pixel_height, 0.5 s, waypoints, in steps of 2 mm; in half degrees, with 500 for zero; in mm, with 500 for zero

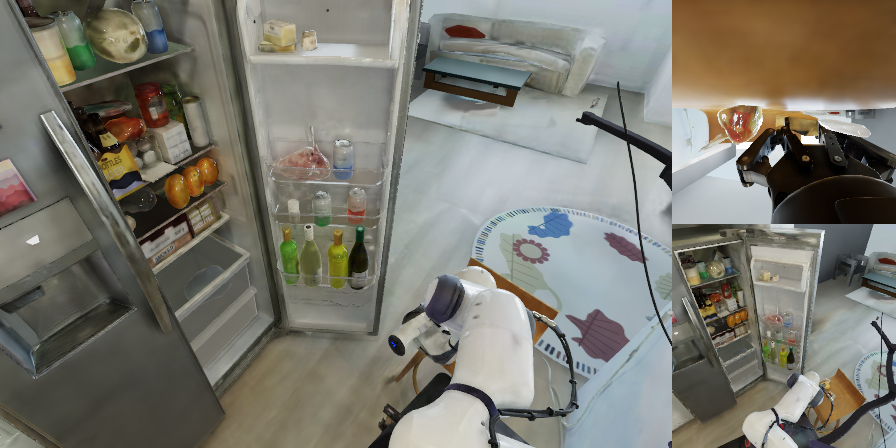R 418 1137 820, 67 37 65, -70 1 71, 43. Camera 1756, 0 66 75, 100 0 0

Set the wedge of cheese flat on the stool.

R444310307501499501461
